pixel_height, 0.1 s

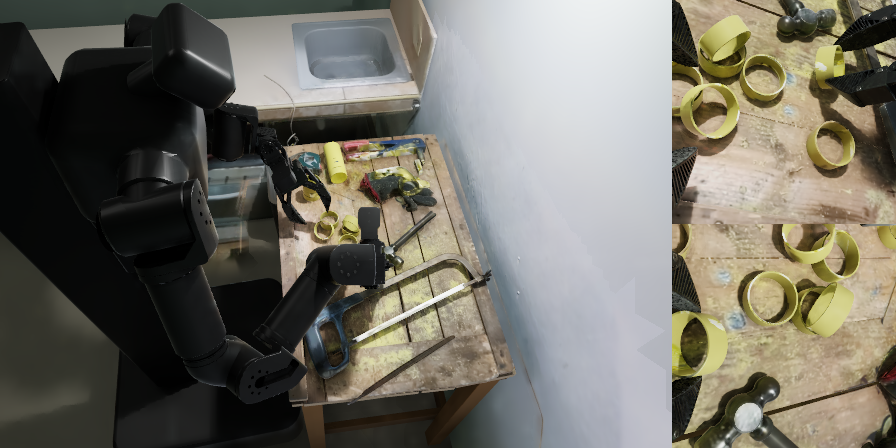R 77 1055 613, 1 87 50, 100 -1 -1, 50. L -49 1022 741, 46 84 -29, -87 36 -34, 63. Camera 1086, 0 82 58, 100 0 0

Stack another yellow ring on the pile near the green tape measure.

R364264021500500501498 L317217064500500500501
